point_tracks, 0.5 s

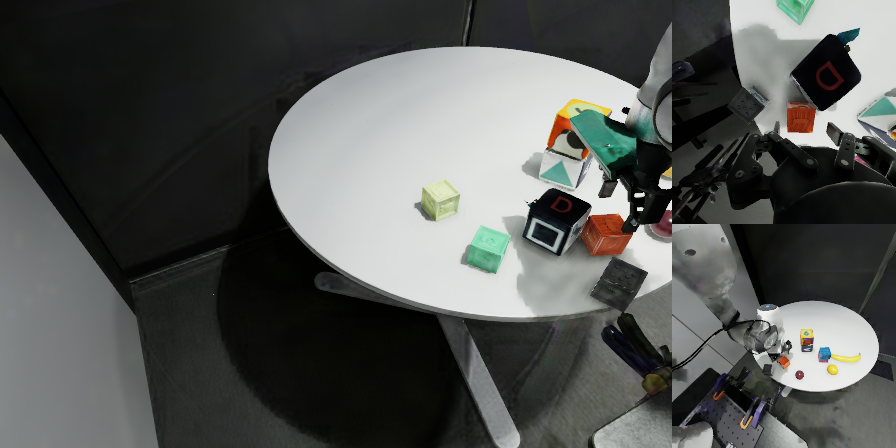R 480 -18 757, 8 71 70, -2 -70 71, 83. Camera 649, -7 -69 -72
0: (644.3, 156.4, 0.672)
1: (630.3, 234.9, 0.720)
2: (602.0, 193.7, 0.793)

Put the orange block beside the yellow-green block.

0: (644.2, 158.3, 0.676)
1: (629.1, 235.6, 0.726)
2: (601.4, 194.3, 0.797)
